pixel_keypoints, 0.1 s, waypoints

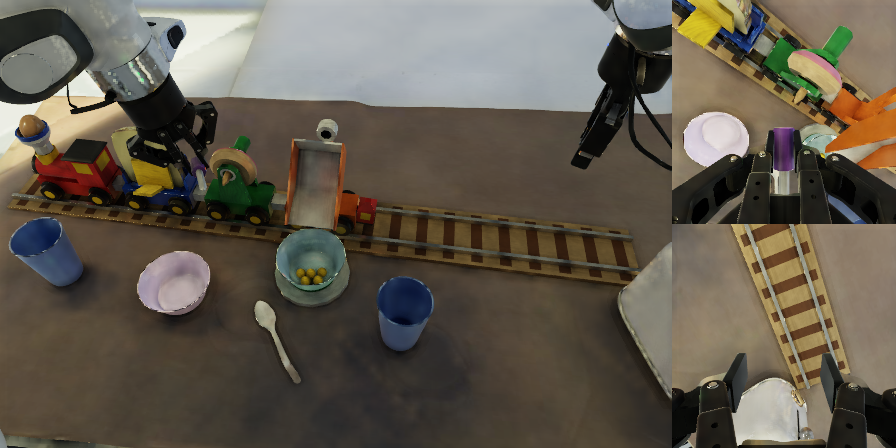R 342 -103 646, -2 62 78, 51 -67 54, 56. L -213 -92 718, 18 51 84, 88 -46 9, 20. Camera 705, -3 -63 -77

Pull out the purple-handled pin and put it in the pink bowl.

R852260426793411432806360439 L312397531352475520340485518
